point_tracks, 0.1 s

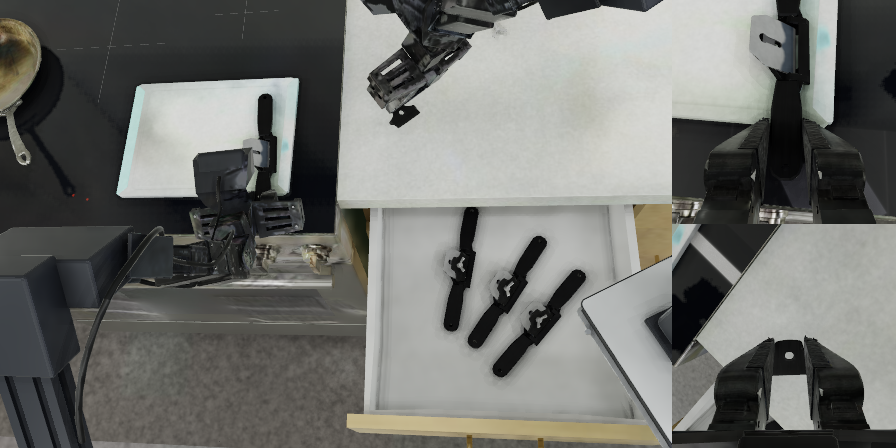R 86 -170 884, -25 27 93, 77 -52 36, 22. L -109 -42 929, 7 -44 90, 99 -9 -13, 24. Camera 850, -16 -35 -92
0: (431.8, 57.3, 0.773)
1: (386.8, 108.8, 0.876)
2: (409.0, 95.1, 0.892)
10: (245.2, 231.9, 0.822)
11: (276.3, 193.5, 0.926)
12: (247.2, 196.4, 0.932)

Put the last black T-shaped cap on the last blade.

0: (409.3, 61.9, 0.779)
1: (362.8, 112.6, 0.879)
2: (378.9, 98.5, 0.895)
10: (245.2, 231.9, 0.822)
11: (272.4, 193.9, 0.927)
12: (250.9, 196.1, 0.931)
